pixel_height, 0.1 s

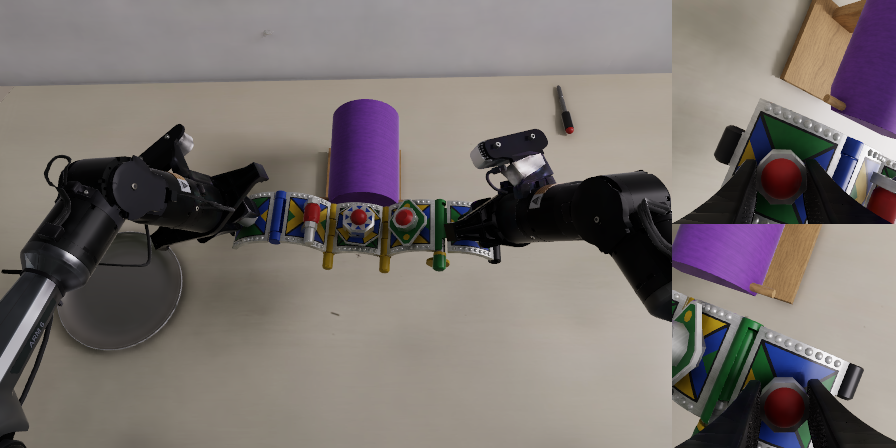R 159 631 300, -34 87 36, 92 23 31, 26. L -140 646 320, 39 87 30, 82 -47 33, 26. Camera 872, -2 90 43, 100 3 0

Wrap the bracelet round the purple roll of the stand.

R479218247502500500474 L239211232502500499474
